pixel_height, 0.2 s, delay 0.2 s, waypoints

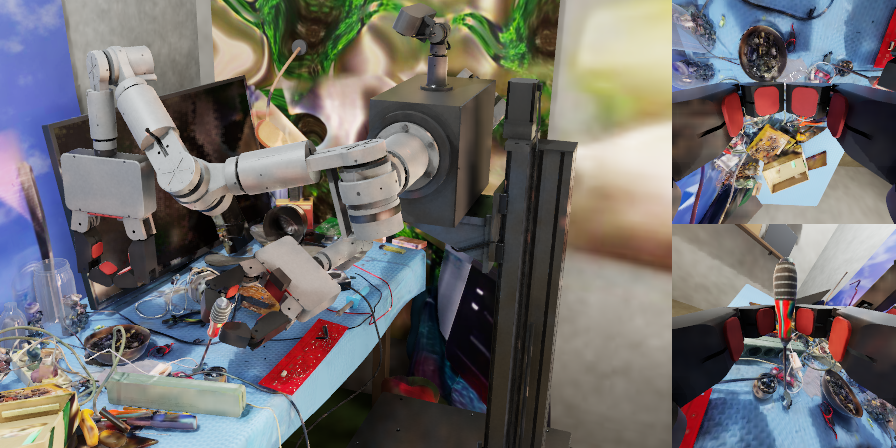R -237 709 1375, -66 10 -75, -67 -52 53, 4. L -435 675 1450, 0 100 0, 93 0 -38, 0. Camera 866, 0 34 94, 100 0 0

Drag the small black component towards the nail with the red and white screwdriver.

R213328152500500501497 L119292191500500500500
